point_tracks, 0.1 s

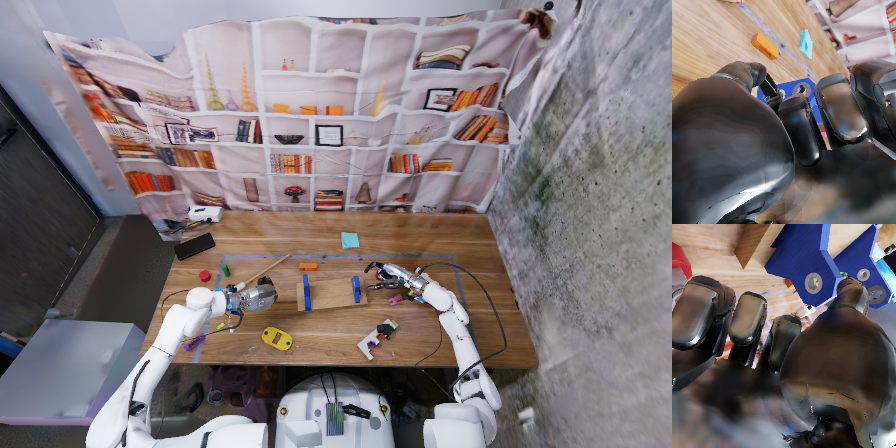R 130 219 1316, -96 25 11, 13 77 -63, 58, tips 38 -133 242, 39 -203 241, 36 -146 143, 59 -145 137, 72 -151 119. L -253 231 1219, -7 -31 95, 100 -4 6, 0, tips -34 172 214, -38 179 217, -21 159 126, 2 160 127, 18 171 111. Camera 1289, 2 -62 -78
0: (399.5, 272.9, 1.303)
1: (367.4, 271.5, 1.340)
2: (371.2, 289.0, 1.291)
3: (0.038, -0.133, 0.242)
4: (0.039, -0.203, 0.241)
5: (0.036, -0.146, 0.143)
6: (0.059, -0.145, 0.137)
7: (0.072, -0.151, 0.119)
10: (261.2, 305.9, 1.106)
11: (268.7, 287.8, 1.220)
12: (263.1, 288.1, 1.219)
13: (-0.034, 0.172, 0.214)
14: (-0.038, 0.179, 0.217)
15: (-0.021, 0.159, 0.126)
16: (0.002, 0.160, 0.127)
17: (0.018, 0.171, 0.111)

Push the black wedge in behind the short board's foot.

0: (402.4, 276.7, 1.278)
1: (370.9, 278.7, 1.322)
2: (373.8, 292.5, 1.284)
3: (0.041, -0.142, 0.240)
4: (0.042, -0.194, 0.239)
10: (261.2, 305.8, 1.106)
11: (268.7, 287.7, 1.220)
12: (263.1, 288.0, 1.219)
14: (-0.038, 0.179, 0.216)
